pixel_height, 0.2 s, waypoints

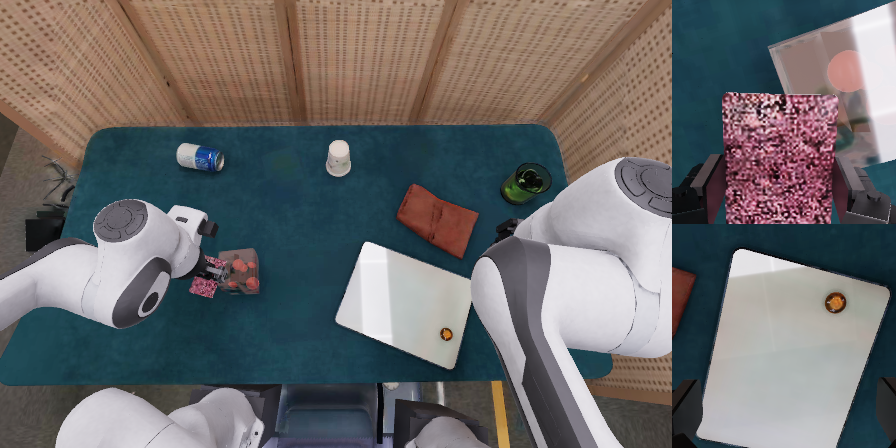R 266 605 136, -2 100 -2, -11 -2 -99, 85. L -300 774 182, 0 100 0, 97 0 -26, 53. Camera 904, -1 93 36, 100 1 0

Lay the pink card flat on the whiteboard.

L233266130500500498490
